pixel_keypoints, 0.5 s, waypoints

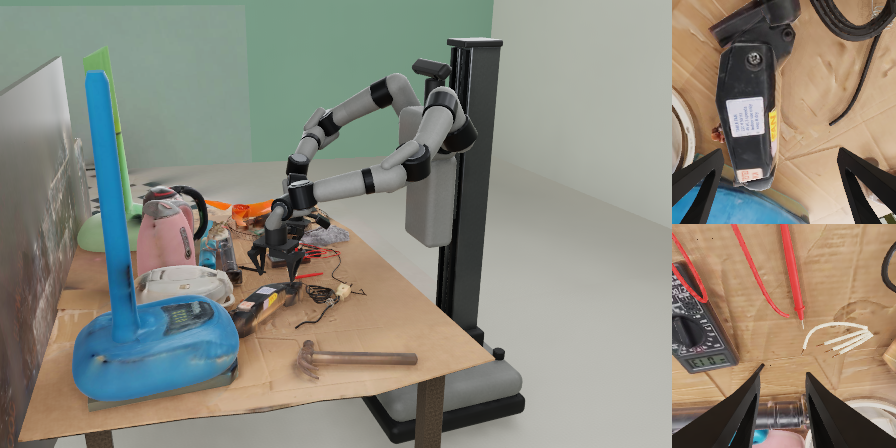R -139 68 1907, -15 94 31, 13 33 -94, 35. L -153 129 1657, -1 94 35, 91 16 -39, 89. Camera 813, 0 -94 -34

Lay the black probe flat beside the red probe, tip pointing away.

R424487517425536523415547521 L451509481473580480433569483
